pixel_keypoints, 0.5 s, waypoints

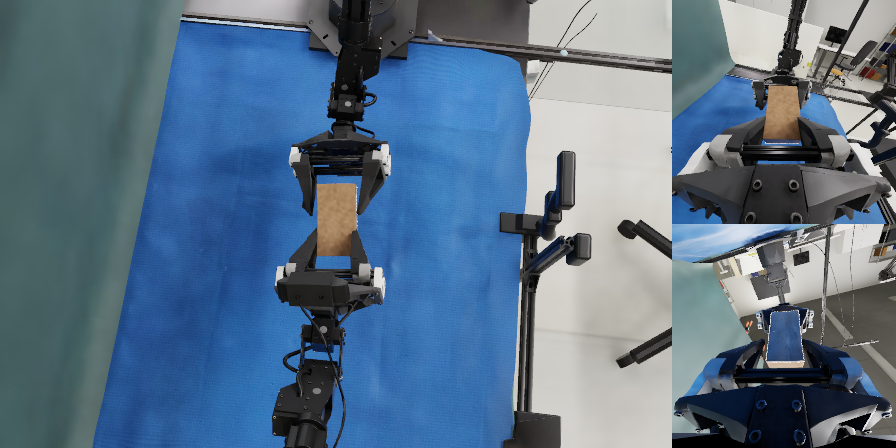R 0 -29 1023, -9 90 -43, 98 0 -21, 67. L 0 18 1006, 10 -87 49, 98 0 -20, 46. Camera 1166, 0 -28 -96

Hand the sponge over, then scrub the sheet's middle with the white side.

R511323524475422532531418521 L491632499506519503493518494
